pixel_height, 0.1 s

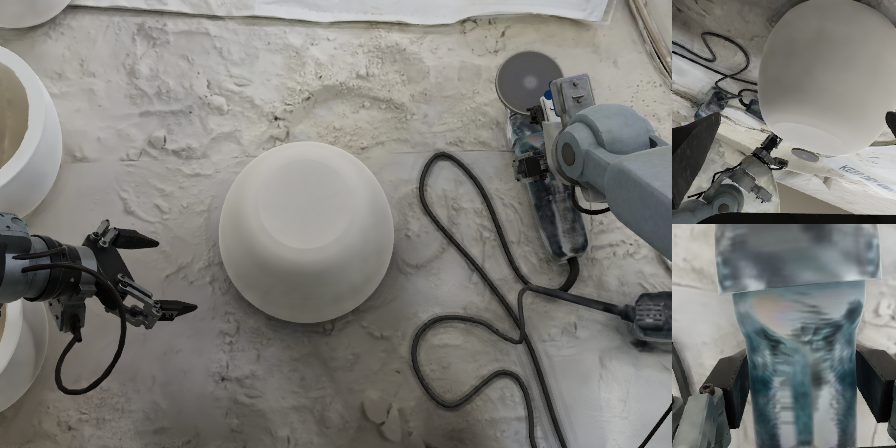R 279 1442 477, -5 97 24, 98 0 22, 58. L -182 1250 282, 68 72 12, -50 34 80, 101. Camera 1461, 0 96 26, 100 0 0

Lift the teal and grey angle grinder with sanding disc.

R539150029501500500459 L177276211
